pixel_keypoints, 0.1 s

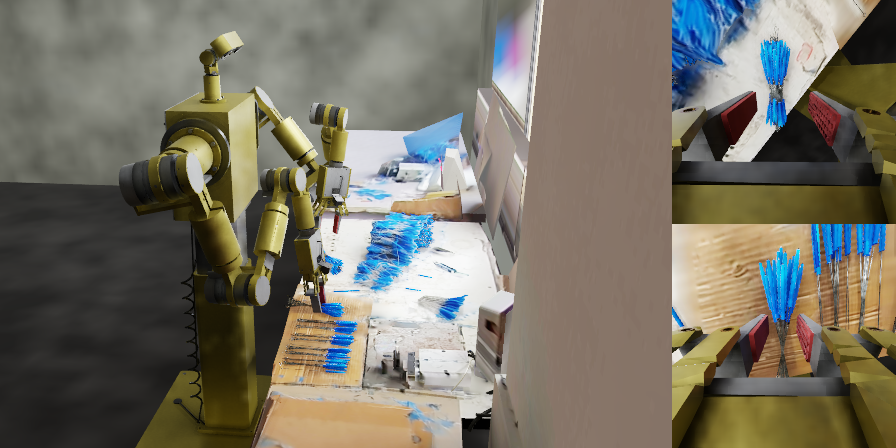R -45 214 1819, 15 94 30, -31 33 -89, 32. L -29 19 2087, -14 96 26, -84 2 -54, 57. Camera 851, 0 -94 -34

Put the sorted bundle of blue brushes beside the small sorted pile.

R477547496486606488483611504 L496453500479510499502509501
